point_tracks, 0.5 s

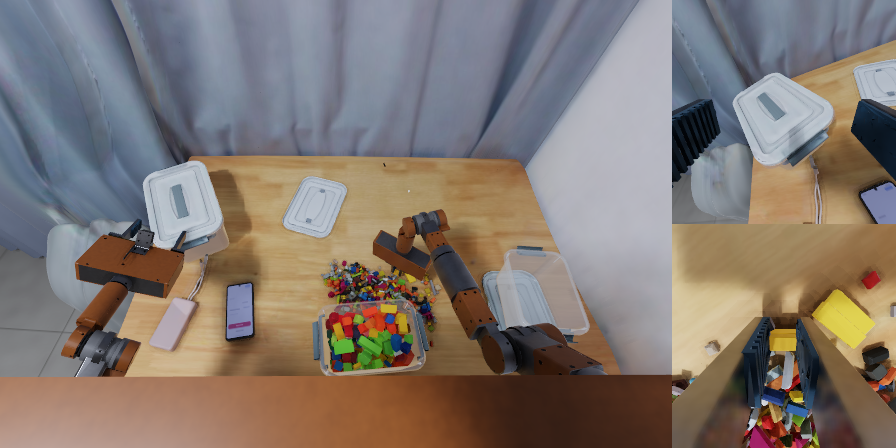R 190 141 987, 8 47 88, 83 45 -32, 16. L -400 18 726, -2 -56 83, 94 28 21, 88. Base. Camera 920, 0 -57 -82
0: (401.5, 255.0, 0.882)
1: (392.5, 267.0, 0.993)
2: (402.8, 272.7, 0.982)
10: (133.0, 267.7, 0.626)
11: (184.4, 238.5, 0.737)
12: (134.2, 225.6, 0.714)
base: (0.000, 0.000, 0.000)

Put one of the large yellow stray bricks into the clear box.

0: (402.7, 252.3, 0.870)
1: (394.8, 265.5, 0.980)
2: (402.7, 269.8, 0.972)
10: (132.9, 267.8, 0.626)
11: (184.4, 238.5, 0.737)
12: (134.2, 225.6, 0.714)
